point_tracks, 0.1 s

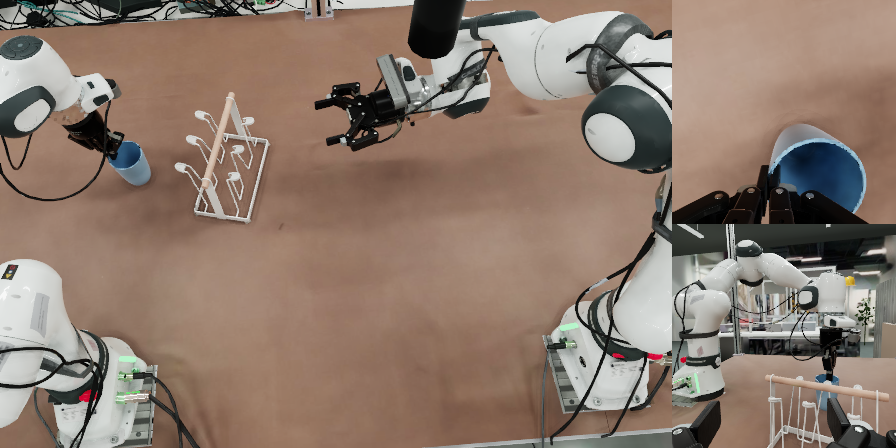R -33 -206 1067, -96 26 -8, -27 -88 39, 88. L -532 -165 1225, 6 41 91, 98 13 -13, 5. Camera 1153, -1 -39 -92
0: (375.6, 110.1, 1.077)
1: (327.0, 145.7, 1.046)
2: (313.3, 103.4, 1.088)
10: (85.8, 124.6, 1.116)
11: (116.2, 154.8, 1.224)
12: (106.3, 153.6, 1.227)

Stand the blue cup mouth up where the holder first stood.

0: (376.0, 110.1, 1.076)
1: (327.2, 145.9, 1.045)
2: (313.6, 103.3, 1.087)
10: (85.6, 125.1, 1.118)
11: (114.7, 155.1, 1.226)
12: (106.8, 154.1, 1.229)
